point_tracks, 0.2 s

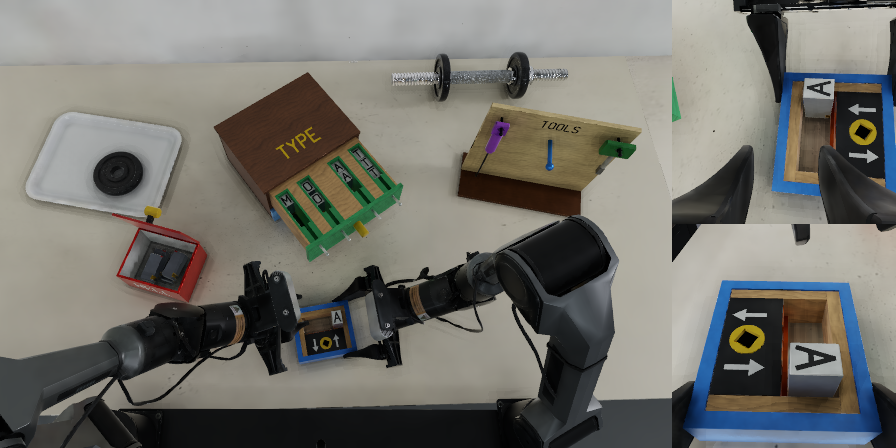R 18 173 843, -81 37 46, -19 -91 38, 88. L -63 139 791, 58 3 81, 27 93 -23, 37. Camera 865, 1 -38 -92
0: (409.2, 306.1, 0.788)
1: (353.5, 359.0, 0.823)
2: (340.5, 296.0, 0.864)
10: (240.2, 321.3, 0.693)
11: (300.6, 329.3, 0.784)
12: (291.5, 294.3, 0.797)

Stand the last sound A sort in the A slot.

0: (411.0, 307.4, 0.794)
1: (356.8, 356.6, 0.835)
2: (344.9, 301.2, 0.871)
10: (251.3, 316.8, 0.697)
11: (311.2, 332.3, 0.782)
12: (303.6, 296.4, 0.800)
